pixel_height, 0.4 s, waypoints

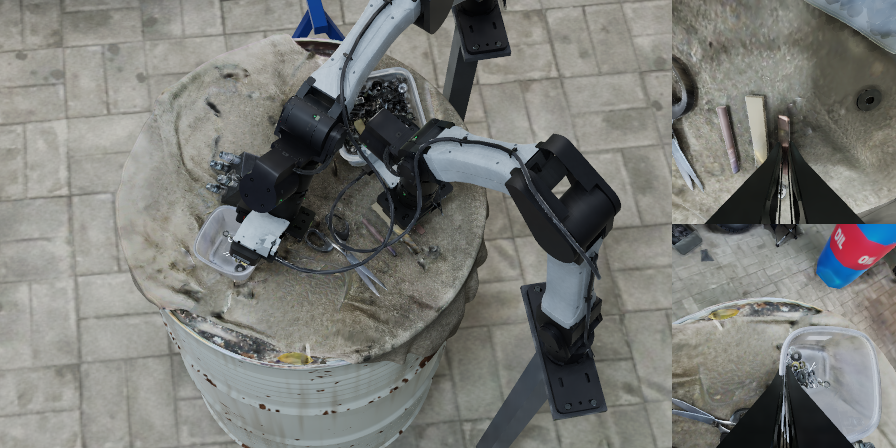R -112 1428 549, -34 83 -45, -90 -15 41, 3. L 114 1517 649, -6 100 3, 76 3 65, 9. Camera 1533, 0 92 38, 100 0 0

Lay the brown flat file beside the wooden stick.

R264268061501500503497 L410210019503501499491
